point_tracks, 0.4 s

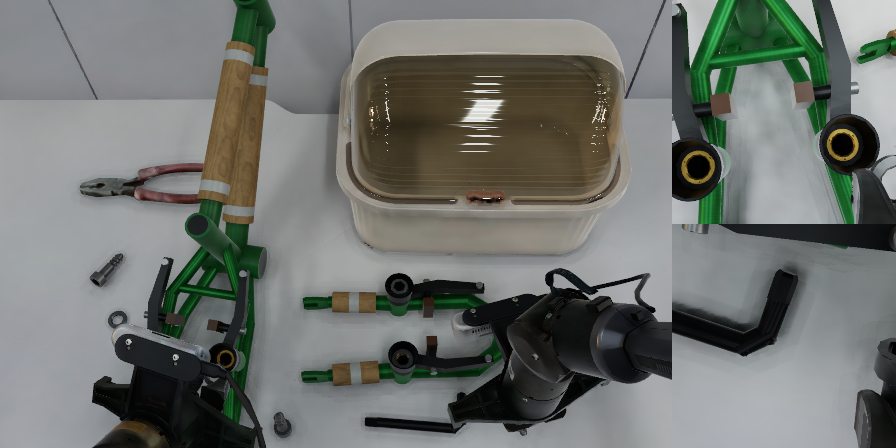R 198 208 809, 6 54 84, 96 -25 9, 12. L -129 161 762, 28 -24 93, 94 24 -22, 23. Camera 852, -5 -54 -84
0: (537.3, 375.0, 0.708)
1: (504.8, 419.8, 0.808)
2: (532.2, 412.0, 0.810)
10: (150.3, 441.5, 0.650)
11: (229.2, 387.6, 0.757)
12: (191.1, 375.5, 0.766)

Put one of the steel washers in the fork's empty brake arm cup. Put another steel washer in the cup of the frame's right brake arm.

0: (537.4, 375.0, 0.708)
1: (509.9, 418.4, 0.808)
2: (527.3, 413.4, 0.810)
10: (151.7, 448.8, 0.659)
11: (215.8, 394.7, 0.771)
12: (198.1, 388.8, 0.775)
